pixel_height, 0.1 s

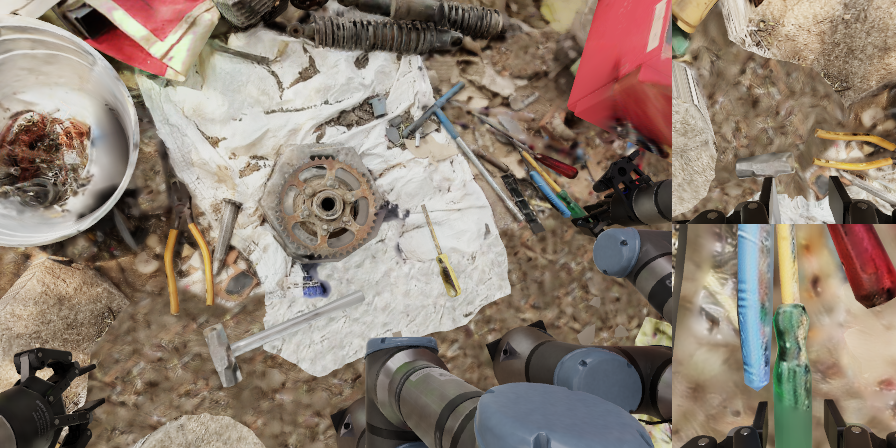R 718 880 136, 0 100 0, 75 0 66, 41. L -194 651 -136, 25 96 9, -27 -2 96, 42. Camera 899, 19 98 12, 98 -19 0

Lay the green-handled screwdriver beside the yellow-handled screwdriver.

R583217018500500500496 L089387249500500500501
